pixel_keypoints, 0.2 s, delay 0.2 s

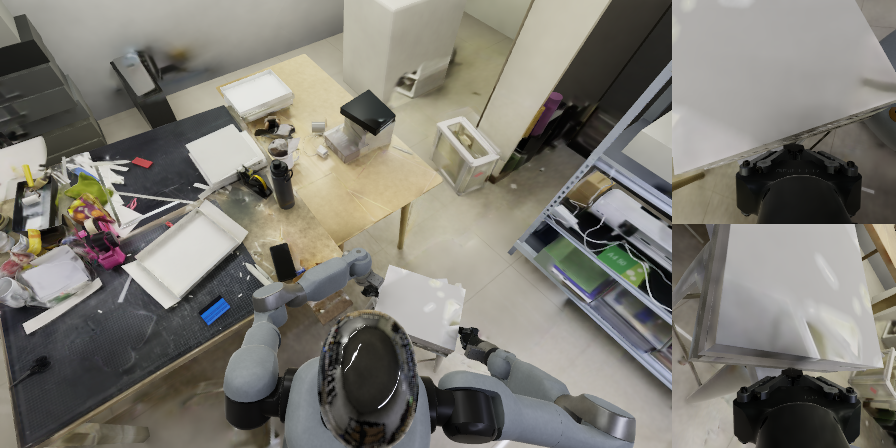R 486 414 1403, -17 -17 97, 29 -95 -11, 0. L 175 307 1469, 34 56 75, -61 74 -28, 0. Camera 1283, 0 -55 -84

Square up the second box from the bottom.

R637677509620658509621651508 L532591510537611512539605512
